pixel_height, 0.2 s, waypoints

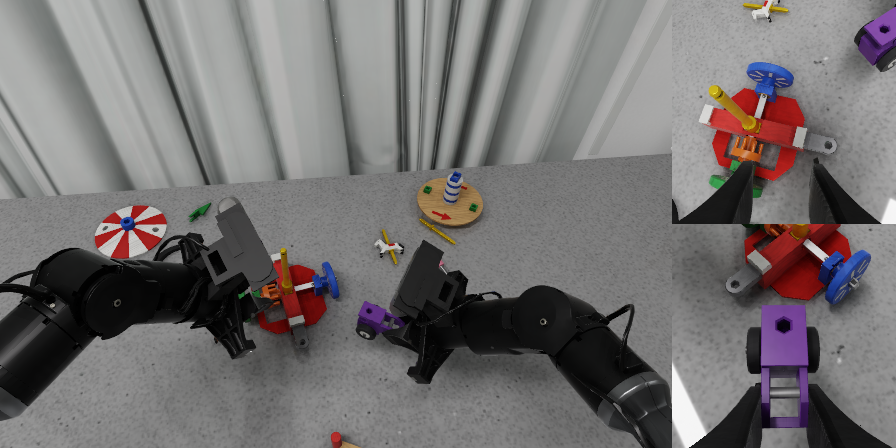R 80 550 309, -58 74 34, 44 -7 90, 21. L -97 483 317, 43 76 50, 49 26 -83, 27. Camera 654, 0 75 66, 100 0 0

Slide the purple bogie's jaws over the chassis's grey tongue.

R416337087490512497479 L255289143497472494499
